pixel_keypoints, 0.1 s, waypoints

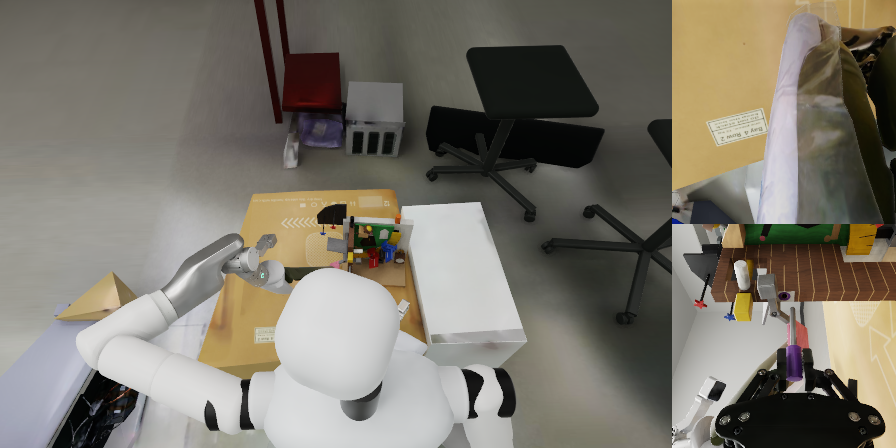R 49 189 1249, -36 -76 54, 2 57 82, 13. L -167 202 1218, 28 44 85, 96 -7 -29, 70. Camera 1250, -1 -56 -83

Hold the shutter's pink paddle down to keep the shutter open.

R532642499516587502516592493 L426582500458601500430602500
